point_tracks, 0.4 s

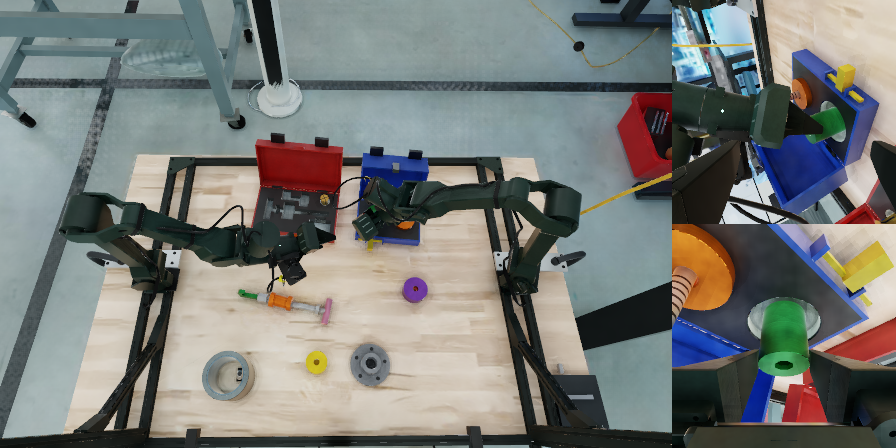R 107 -29 1056, -31 2 95, -79 56 -27, 40. L -28 42 934, 87 -10 49, -44 31 84, 71. Camera 1007, 1 -43 -90
0: (396.4, 211.0, 0.942)
1: (384.2, 207.1, 1.064)
2: (367.4, 219.3, 1.048)
10: (276.8, 248.0, 0.876)
11: (316.7, 246.7, 0.973)
12: (332.5, 236.3, 0.896)

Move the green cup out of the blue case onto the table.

0: (396.8, 209.7, 0.935)
1: (378.8, 209.9, 1.052)
2: (373.2, 214.0, 1.046)
10: (276.7, 248.0, 0.876)
11: (316.6, 246.7, 0.973)
12: (332.6, 236.3, 0.895)
